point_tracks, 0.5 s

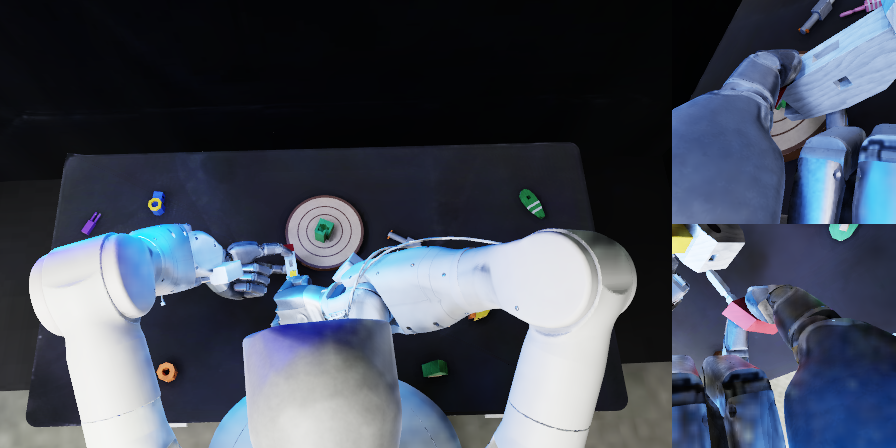R -73 155 1081, -19 -6 98, 98 -8 19, 8, tips -41 -86 196, -41 -102 197, -26 -75 100, -5 -78 94, 13 -85 83. L -93 72 1172, 98 -10 14, -3 68 73, 33, tips -44 76 196, -46 121 198, -25 77 99, -4 79 94, 15 84 84. Camera 1231, -1 -36 -93
0: (305.2, 325.0, 0.963)
1: (288.0, 310.7, 1.078)
2: (303.6, 309.0, 1.084)
3: (-0.041, -0.086, 0.196)
4: (-0.041, -0.102, 0.197)
5: (-0.026, -0.075, 0.100)
6: (-0.005, -0.078, 0.094)
7: (0.013, -0.085, 0.083)
10: (226.4, 267.8, 1.155)
11: (288.7, 269.3, 1.191)
12: (287.9, 252.0, 1.152)
13: (-0.044, 0.076, 0.196)
14: (-0.046, 0.121, 0.198)
15: (-0.025, 0.077, 0.099)
16: (-0.004, 0.079, 0.094)
17: (0.015, 0.084, 0.084)

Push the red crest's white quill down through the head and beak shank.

0: (308.1, 327.4, 0.968)
1: (292.4, 311.8, 1.083)
2: (303.3, 310.8, 1.087)
10: (226.4, 267.7, 1.155)
11: (288.5, 264.0, 1.179)
12: (288.2, 257.5, 1.164)
14: (-0.045, 0.120, 0.198)
